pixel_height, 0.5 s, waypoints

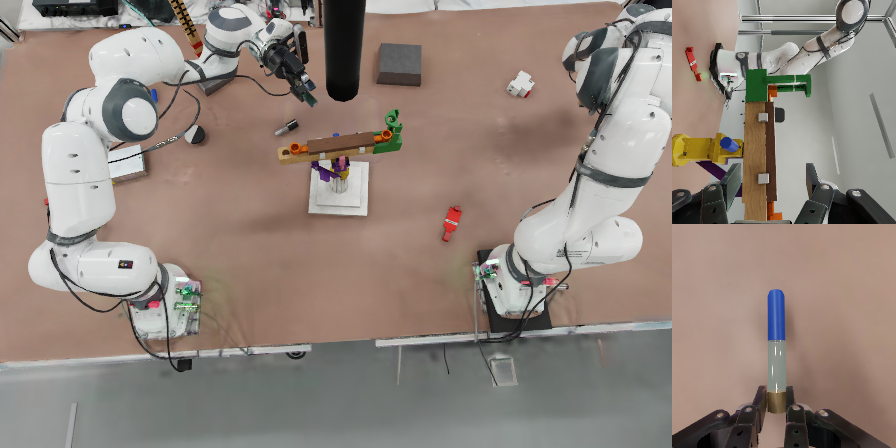R 825 1085 758, 18 98 -6, -18 -3 -98, 18. L -65 843 609, 64 -1 -77, 0 -100 1, 60. Camera 1164, 0 96 29, 100 0 0

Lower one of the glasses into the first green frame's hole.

R556098192493494541482 L312095321500500500499
